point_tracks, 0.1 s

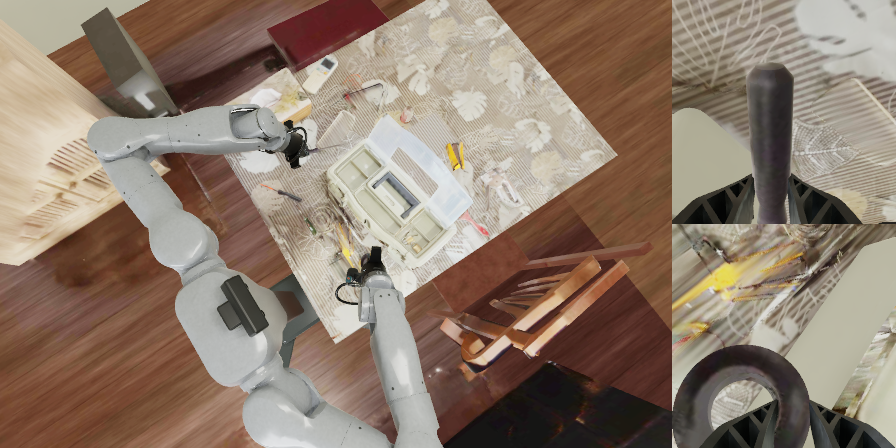R 102 96 1048, 1 -37 93, 7 -93 -37, 14. L -82 -224 1118, 45 7 89, -17 -97 17, 15. Camera 1213, 0 -19 -98
0: (374.9, 278.5, 0.936)
1: (370.7, 262.5, 1.054)
2: (371.9, 252.0, 1.041)
10: (287.1, 140.3, 1.011)
11: (308.6, 145.9, 1.121)
12: (310.4, 156.5, 1.115)

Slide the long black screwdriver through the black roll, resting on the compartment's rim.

0: (366.6, 265.9, 0.906)
1: (370.1, 245.9, 1.017)
2: (369.0, 239.7, 1.009)
10: (288.0, 152.9, 0.969)
11: (309.4, 156.0, 1.078)
12: (312.2, 161.7, 1.075)
